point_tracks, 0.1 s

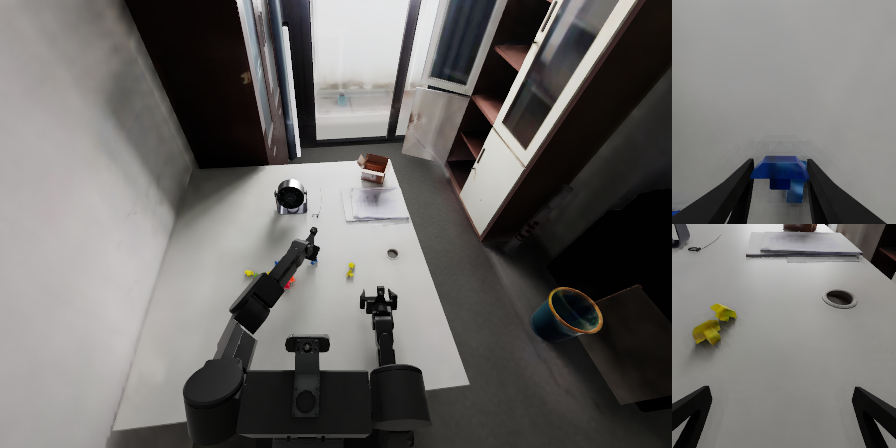R 168 280 1190, -1 -49 87, 100 -2 0, 99. L -111 136 1325, 18 25 95, 93 28 -25, 37. Camera 1158, 1 -63 -77
0: (380.7, 313.9, 1.086)
1: (362.1, 292.0, 1.190)
2: (390.9, 291.4, 1.190)
10: (304.6, 249.3, 1.211)
11: (317.6, 255.4, 1.318)
12: (306.5, 251.6, 1.332)

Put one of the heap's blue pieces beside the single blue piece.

10: (308.3, 249.5, 1.219)
11: (320.3, 255.7, 1.327)
12: (310.1, 252.0, 1.340)
